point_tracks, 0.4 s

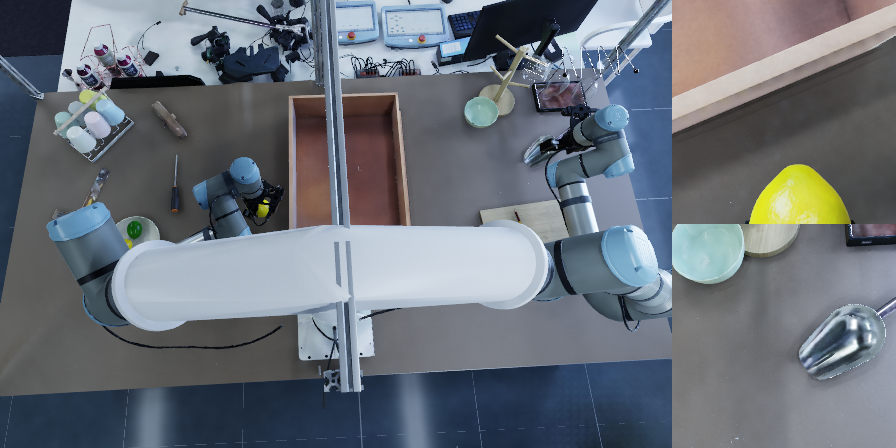R 748 -247 1537, -5 15 99, 100 -1 5, 88. L -269 -58 1560, -3 31 95, -36 88 -30, 63. Camera 1633, 0 -31 -95
0: (574.2, 140.4, 1.419)
1: (538.8, 152.0, 1.534)
2: (569.2, 151.9, 1.540)
10: (253.7, 194.5, 1.446)
11: (253.8, 217.8, 1.548)
12: (263.6, 197.0, 1.572)

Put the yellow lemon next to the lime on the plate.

10: (207.2, 199.1, 1.503)
11: (212.6, 216.2, 1.611)
12: (218.3, 206.0, 1.624)
